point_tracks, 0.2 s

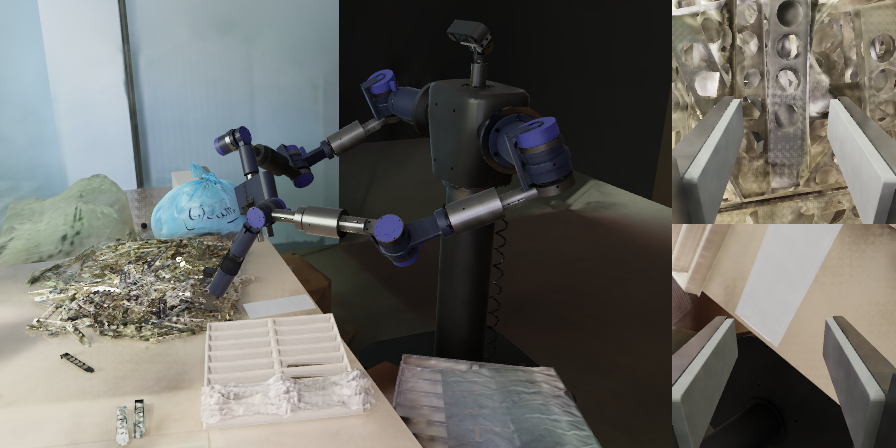R -205 32 1967, 23 95 -19, -66 30 69, 38. L -343 210 1859, -47 74 48, 14 -48 87, 37. Camera 879, 0 -94 -34
0: (256.6, 195.7, 1.990)
1: (271.1, 232.0, 1.947)
2: (259.5, 237.7, 1.987)
10: (228.0, 269.8, 1.801)
11: (213.7, 294.7, 1.884)
12: (207.6, 306.7, 1.834)

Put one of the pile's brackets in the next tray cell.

0: (256.6, 195.6, 1.989)
1: (271.1, 232.0, 1.947)
2: (259.5, 237.6, 1.986)
10: (228.2, 272.0, 1.804)
11: (214.0, 296.8, 1.887)
12: (207.8, 308.9, 1.837)
